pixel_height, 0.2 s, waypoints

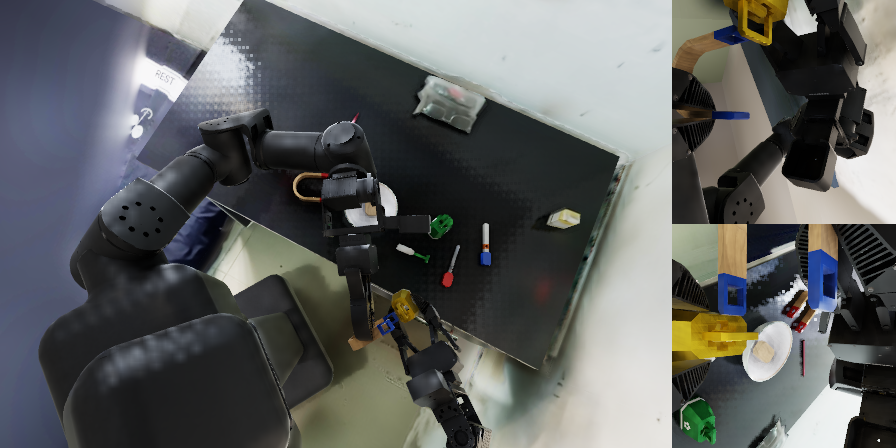R 134 687 -11, -30 48 83, 81 -34 48, 40. L 48 596 -52, 9 13 -99, -29 -95 -15, 6. Camera 808, 0 98 21, 100 0 0

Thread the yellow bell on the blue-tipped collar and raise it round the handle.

R405306121500500500460 L368330214501500500494
